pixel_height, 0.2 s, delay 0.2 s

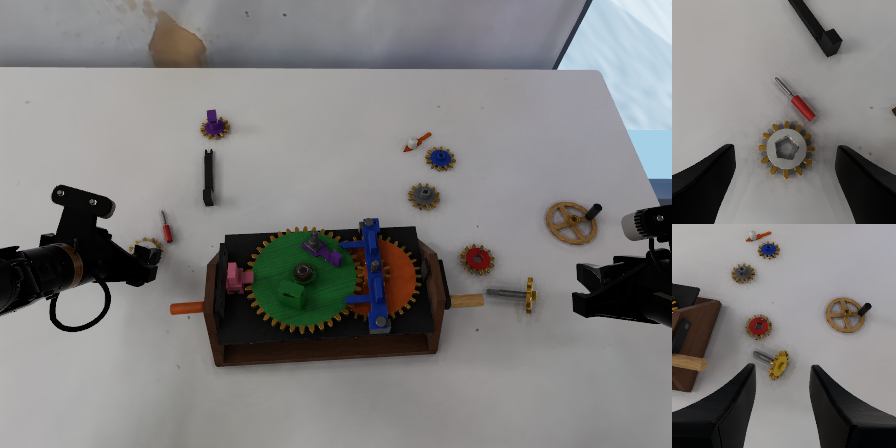R 315 485 241, -14 75 65, 98 0 22, 39. L -293 634 343, 19 77 60, 95 0 -31, 76. Camera 683, 2 85 52, 100 -2 0

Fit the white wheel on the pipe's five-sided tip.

R605270197500500500501 L139252018500500500501
